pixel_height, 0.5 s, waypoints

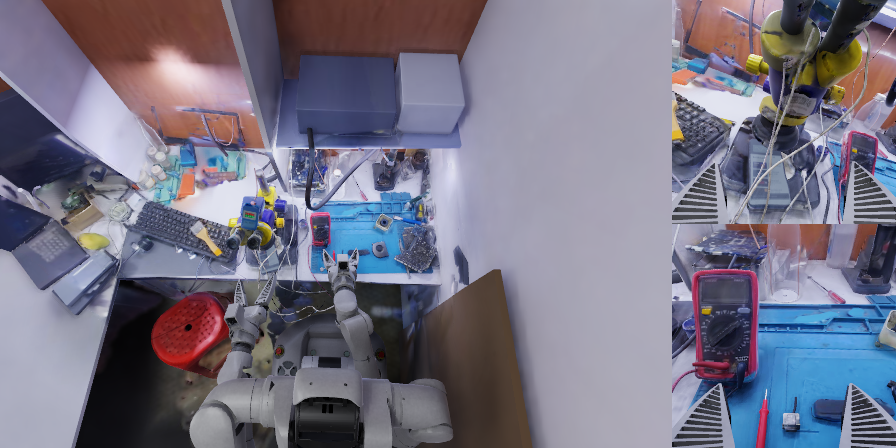R 34 1284 438, -4 60 80, 100 0 5, 115. L -254 1161 294, 3 37 93, 94 -32 10, 119. Camera 1338, 1 92 40, 100 -1 0

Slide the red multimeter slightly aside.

R322233100510490500501
